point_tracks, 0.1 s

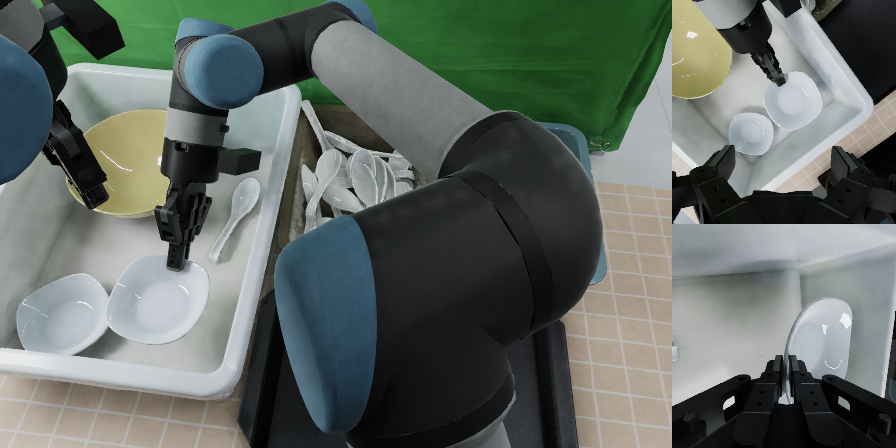R -212 43 799, -19 96 21, -18 17 -97, 6. L -254 -51 573, 2 58 82, 67 60 -44, 85. Camera 792, 0 -57 -82
0: (190.6, 168.2, 0.774)
1: (182.7, 253.5, 0.812)
2: (174.0, 257.9, 0.786)
10: (15.8, 73.8, 0.475)
11: (99.6, 202.9, 0.550)
12: (47.4, 142.0, 0.596)

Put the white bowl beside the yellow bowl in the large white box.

0: (183.0, 200.2, 0.822)
1: (180.5, 281.0, 0.855)
2: (175.2, 285.0, 0.836)
10: (15.9, 73.8, 0.475)
11: (99.6, 203.0, 0.550)
12: (47.4, 142.0, 0.596)
